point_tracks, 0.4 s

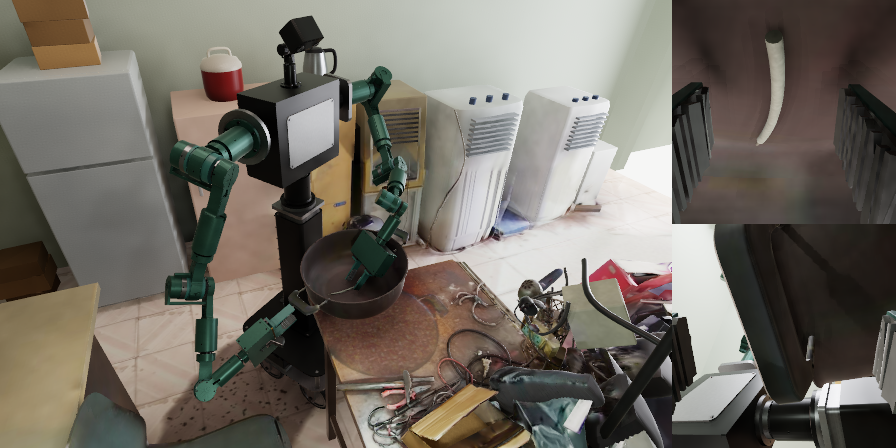R -135 267 1185, 70 -58 41, 0 58 82, 66. L 61 197 1379, -51 83 24, 48 51 -72, 45. Base. Camera 1015, 0 -83 -56
0: (258.0, 343.7, 1.136)
1: (288.6, 309.0, 1.150)
2: (291.2, 320.5, 1.220)
10: (372.5, 253.2, 1.349)
11: (358.8, 287.6, 1.355)
12: (349.1, 275.9, 1.402)
base: (0.000, 0.000, 0.000)

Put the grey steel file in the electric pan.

0: (258.1, 343.7, 1.136)
1: (288.7, 309.1, 1.150)
2: (291.3, 320.5, 1.220)
10: (374.5, 247.9, 1.341)
11: (360.7, 282.5, 1.346)
12: (350.7, 270.8, 1.394)
